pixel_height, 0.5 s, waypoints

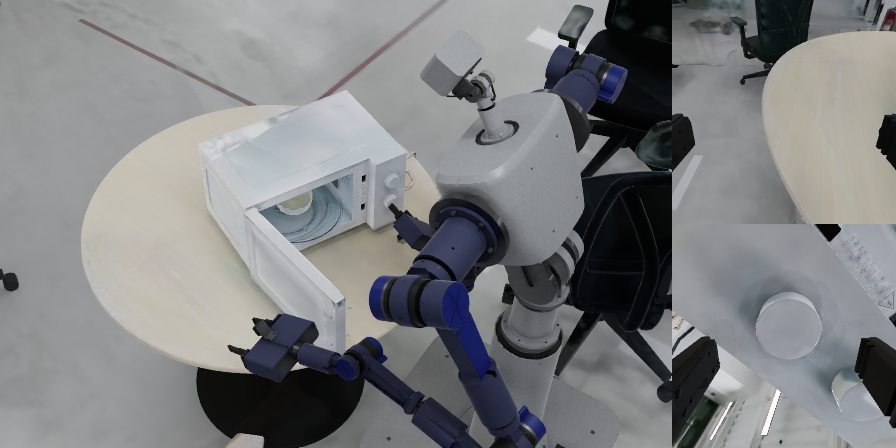R 168 1696 1669, -50 0 87, -61 -71 -35, 60. L -199 1620 1211, -79 32 53, 55 -1 83, 82. Camera 1802, 0 72 69, 100 0 0

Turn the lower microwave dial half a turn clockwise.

R393203108500500500460 L246335182500500500500
